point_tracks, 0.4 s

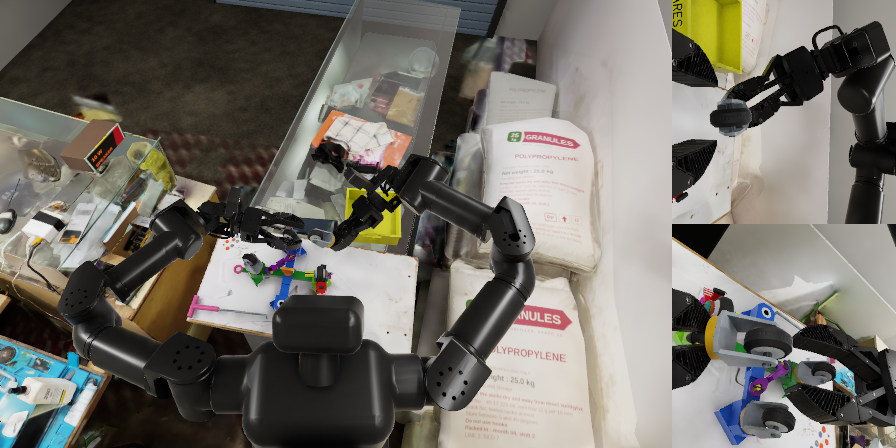R -5 57 1104, -68 69 23, -29 -54 79, 10. L -100 27 1083, 97 19 14, -8 83 -55, 48. Camera 1091, 3 -55 -84
0: (364.4, 214.6, 1.077)
1: (335.6, 247.9, 1.093)
2: (332.6, 241.6, 1.116)
10: (255.1, 225.6, 1.066)
11: (297.5, 244.8, 1.064)
12: (300.9, 223.6, 1.101)

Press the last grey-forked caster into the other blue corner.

0: (362.6, 214.0, 1.077)
1: (332.7, 245.9, 1.094)
2: (330.6, 241.7, 1.110)
10: (255.7, 230.0, 1.079)
11: (297.9, 245.7, 1.060)
12: (301.5, 224.6, 1.100)
